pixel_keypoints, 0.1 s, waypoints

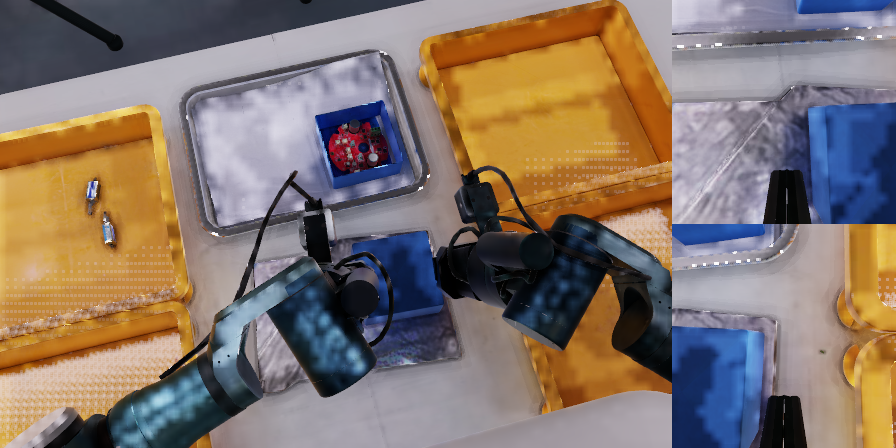R 170 53 843, -20 0 98, 96 -17 20, 0. L -3 82 831, 7 -5 100, 98 -16 -8, 0. Camera 875, 0 -35 -94

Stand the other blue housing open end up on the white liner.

R659572512611567510625563510 L500615511513592510500596510
